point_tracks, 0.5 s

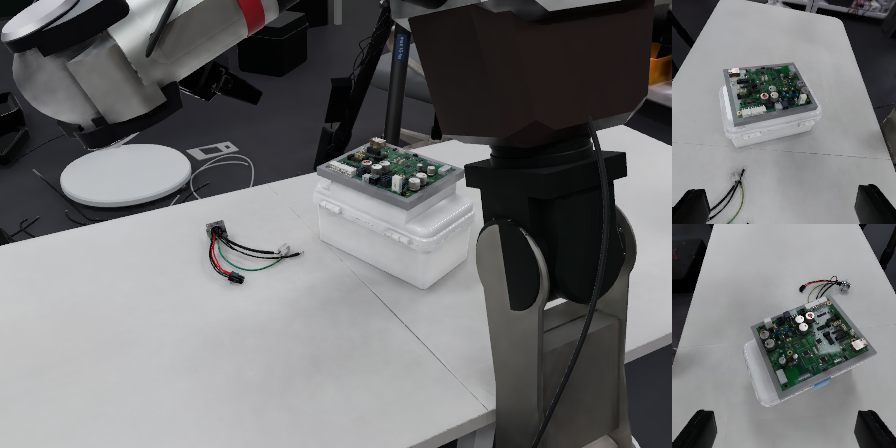R 249 -261 1152, -67 74 1, -41 -38 83, 87. L -138 -184 993, 76 31 57, 50 27 -82, 87. Camera 691, 0 -86 -52
0: (539.3, 7.4, 1.151)
1: (510.0, 69.3, 1.108)
2: (470.7, 56.6, 1.196)
10: (159.3, 54.0, 0.925)
11: (252.6, 97.0, 0.949)
12: (222.8, 88.1, 1.037)

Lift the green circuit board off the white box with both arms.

0: (513.5, 48.1, 1.129)
1: (486.9, 124.8, 1.119)
2: (462.9, 105.5, 1.213)
10: (242.6, 52.0, 1.048)
11: (294.2, 125.9, 1.063)
12: (282.5, 103.4, 1.155)
